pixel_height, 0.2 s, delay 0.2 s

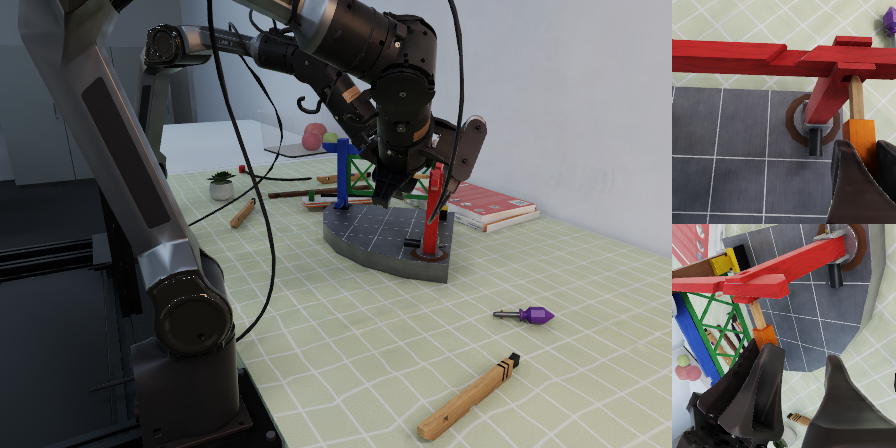R 91 155 593, 12 69 72, -42 69 -59, 29. L 99 163 700, 62 76 -19, -28 -1 -96, 13. Camera 337, 0 34 94, 100 0 0

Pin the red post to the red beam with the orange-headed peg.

R402182182500500500501 L398171172500499501487
